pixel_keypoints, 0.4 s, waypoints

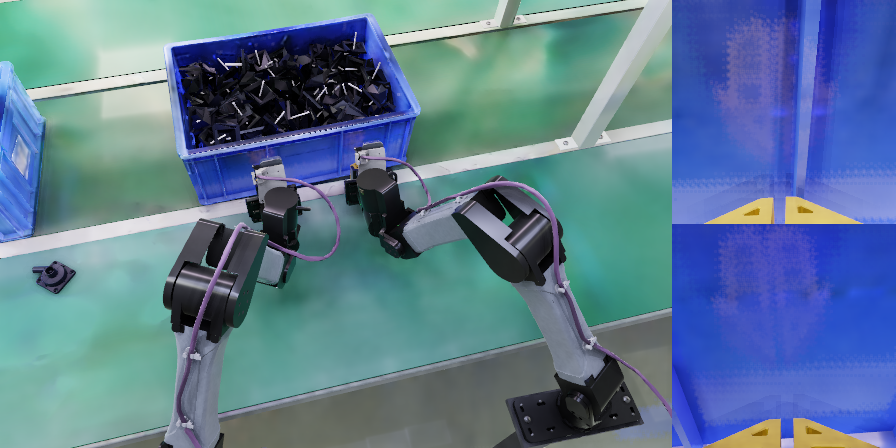R 53 -121 1097, -18 -67 72, 98 -16 9, 0. L -137 -90 1060, -23 -70 68, 97 -20 13, 0. Camera 909, 0 -54 -84

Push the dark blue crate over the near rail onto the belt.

R541434517524381513533379513 L430472506426414507416416507
